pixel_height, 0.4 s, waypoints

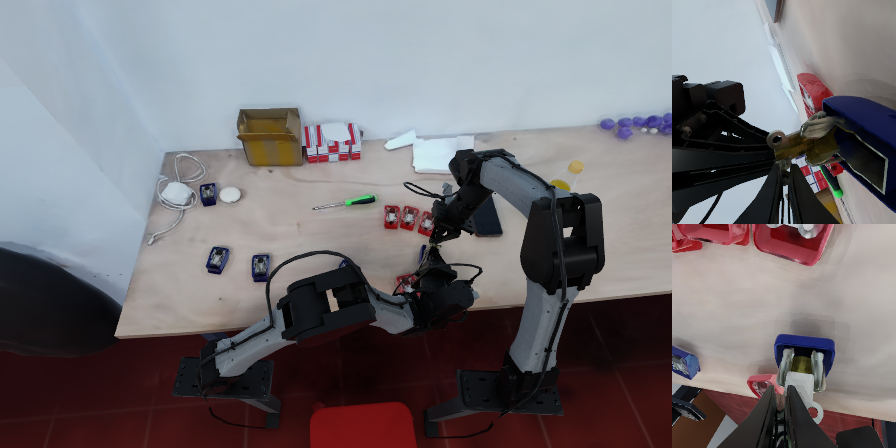R 240 768 437, -38 90 -21, 91 33 -24, 8. L 233 773 400, 19 18 96, -35 93 -11, 7. Camera 849, -1 85 53, 100 1 0

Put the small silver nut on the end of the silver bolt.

R435239079499499499492 L434253075500501500493
